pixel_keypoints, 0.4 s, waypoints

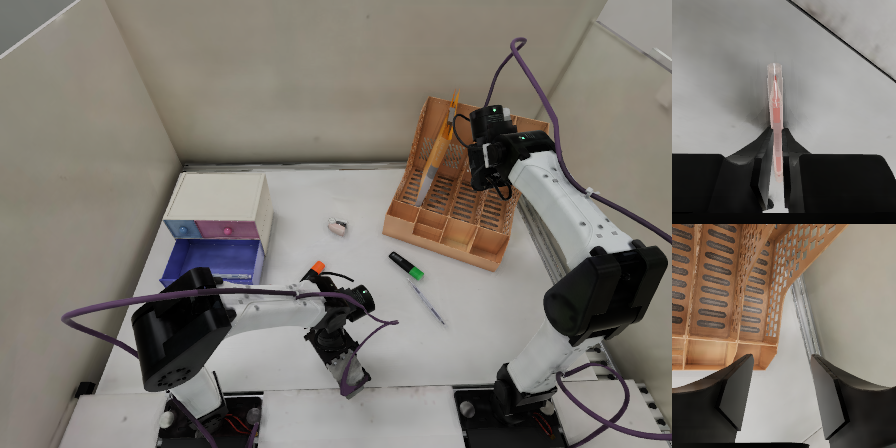R 381 -99 760, 52 -8 85, 84 -11 -52, 54. L -23 285 771, 8 73 68, -84 42 -36, 10. Camera 795, 0 -62 -78

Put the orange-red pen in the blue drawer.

R660433500647440502686431498 L474632454474682456482674456
